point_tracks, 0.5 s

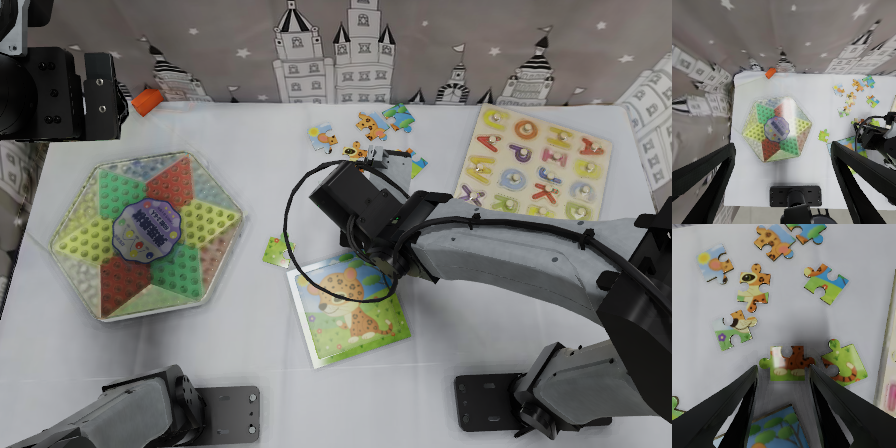R 58 -12 705, -1 -18 98, 99 10 2, 53. L -249 -106 432, -3 -13 99, 100 -4 2, 98. Camera 684, 1 -35 -94
0: (382.9, 231.5, 0.587)
1: (350.3, 213.2, 0.704)
2: (398.8, 218.3, 0.706)
10: (-35.1, 88.2, 0.313)
11: (128.5, 106.2, 0.433)
12: (-2.6, 110.6, 0.430)

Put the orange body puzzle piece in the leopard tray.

0: (382.7, 235.9, 0.593)
1: (351.2, 217.7, 0.711)
2: (398.9, 222.1, 0.712)
